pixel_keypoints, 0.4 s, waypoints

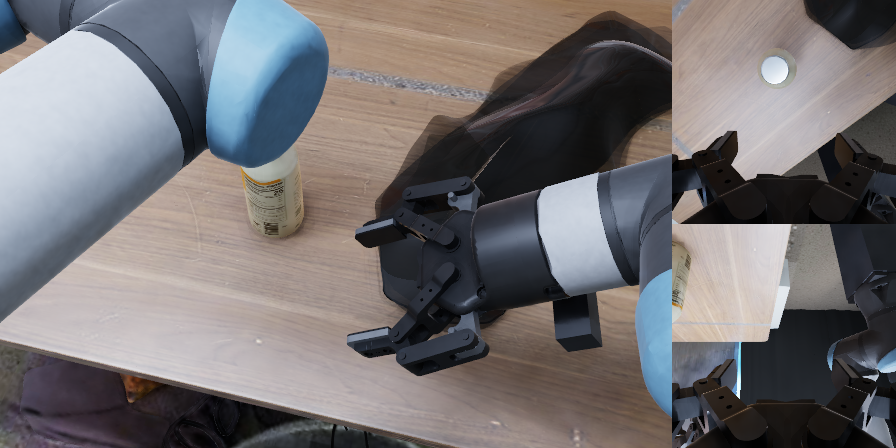R 21 50 572, -82 24 51, -8 85 -53, 85. L -110 -102 642, -1 48 88, 58 72 -39, 85. Camera 794, 0 -48 -88

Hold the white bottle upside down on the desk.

R538547572404501527363579454 L401175606445368592387263587
